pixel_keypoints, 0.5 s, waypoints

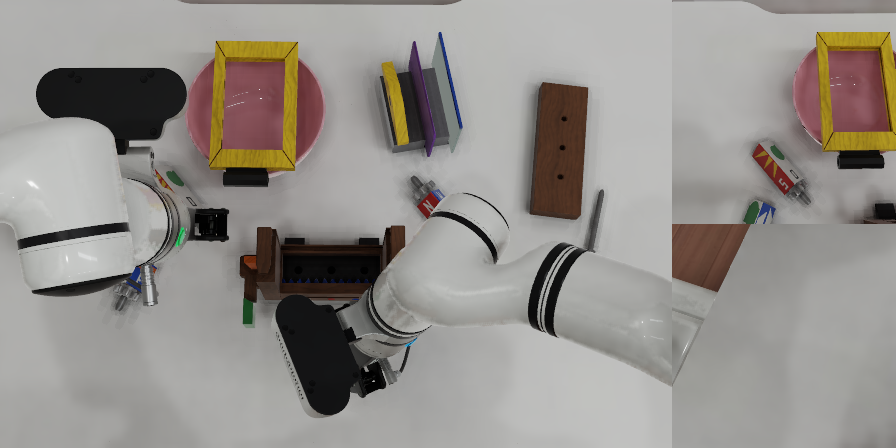R 5 141 907, -23 36 90, -41 -88 25, 25. L -133 1 789, 0 1 100, 100 1 0, 28. Camera 950, 0 -27 -96

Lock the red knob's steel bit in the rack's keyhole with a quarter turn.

R537665503510722507501695500 L324499500381502500322502500
